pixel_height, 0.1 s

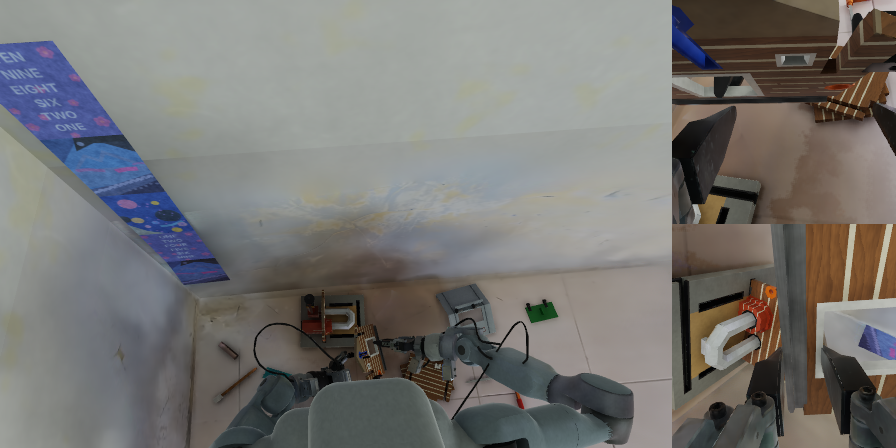R 123 1390 225, -87 46 15, -48 -83 -27, 23. L 81 1363 145, 84 46 28, 23 17 -96, 80. Camera 1572, -1 91 41, 100 1 0

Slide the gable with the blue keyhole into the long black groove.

R378342182500500500477 L370367200501500500499
